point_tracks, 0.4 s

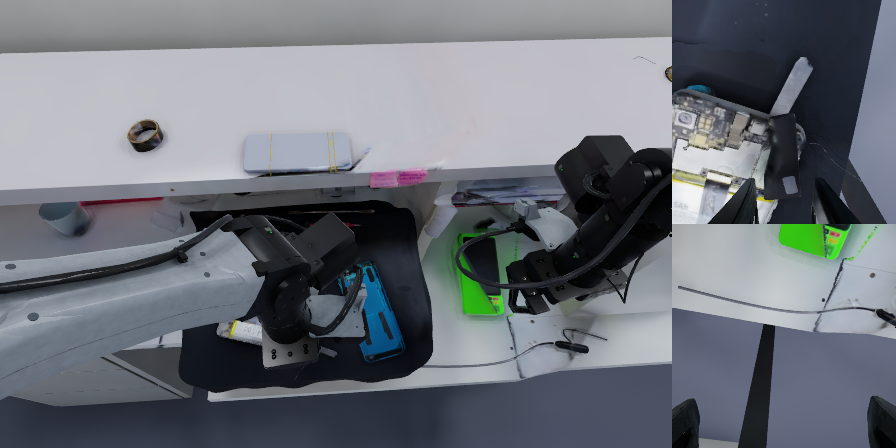R 289 102 507, -3 57 82, 96 -21 17, 82. L -56 172 520, 5 58 81, 15 80 -58, 28. Camera 570, 3 -56 -83
0: (593.4, 253.4, 0.409)
1: (509.5, 305.4, 0.498)
2: (572.1, 288.0, 0.516)
10: (283.3, 311.3, 0.423)
11: (298.8, 360.5, 0.506)
12: (295.8, 327.5, 0.534)

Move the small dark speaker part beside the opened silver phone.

0: (593.6, 251.8, 0.409)
1: (509.6, 303.6, 0.499)
2: (571.9, 286.5, 0.516)
10: (286.8, 309.1, 0.422)
11: (302.5, 357.8, 0.506)
12: (299.7, 324.9, 0.534)
